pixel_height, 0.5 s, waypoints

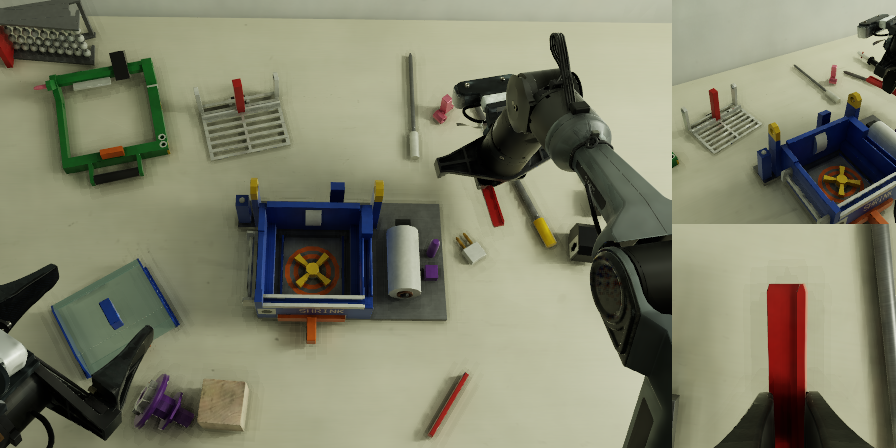R 231 798 438, -1 99 12, 98 -1 19, 14. L -187 574 177, 49 31 81, 86 1 -52, 99. Camera 849, 3 91 42, 100 -4 0

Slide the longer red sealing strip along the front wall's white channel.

R488173059501500500486 L092311275500500500501
